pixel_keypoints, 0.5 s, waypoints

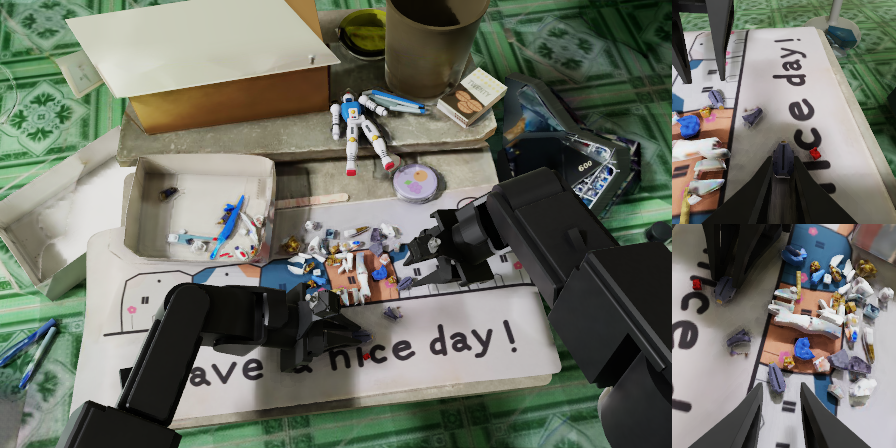R 110 66 816, -63 45 64, -33 -89 30, 28. L 21 149 795, 87 20 45, 4 88 -47, 16. Camera 787, 0 -47 -88

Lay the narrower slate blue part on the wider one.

R641529517581611513567559515 L435650498516682501515648498
